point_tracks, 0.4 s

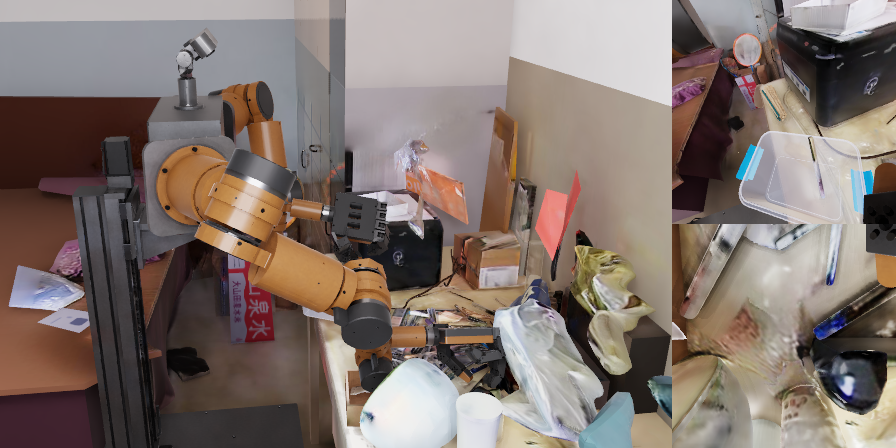R 356 384 1712, 12 98 13, -88 5 47, 35, tips -96 -77 145, -94 -112 148, -69 -129 147, -37 -90 43, -19 -109 34. L 87 82 2013, -4 60 80, 86 -38 33, 32, tips -98 79 144, -92 110 149, -66 125 146, -37 90 42, -18 109 36. Camera 984, 0 -94 -34
0: (476.0, 333.0, 1.696)
1: (491.7, 380.5, 1.699)
2: (469.7, 379.2, 1.725)
3: (-0.096, -0.077, 0.145)
4: (-0.094, -0.112, 0.148)
5: (-0.069, -0.129, 0.147)
6: (-0.037, -0.090, 0.043)
7: (-0.019, -0.109, 0.034)
10: (369.2, 227.7, 1.917)
11: (373.4, 248.9, 2.021)
12: (358.3, 255.8, 2.004)
13: (-0.098, 0.079, 0.144)
14: (-0.092, 0.110, 0.149)
15: (-0.066, 0.125, 0.146)
16: (-0.037, 0.090, 0.042)
17: (-0.018, 0.109, 0.036)

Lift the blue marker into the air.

0: (476.5, 338.1, 1.699)
1: (492.0, 385.6, 1.702)
2: (470.4, 384.2, 1.728)
3: (-0.096, -0.078, 0.145)
5: (-0.072, -0.127, 0.137)
10: (384.0, 198.9, 1.926)
11: (393.2, 236.3, 1.982)
12: (376.9, 239.8, 1.967)
13: (-0.098, 0.079, 0.145)
14: (-0.093, 0.111, 0.149)
15: (-0.067, 0.125, 0.146)
16: (-0.037, 0.091, 0.042)
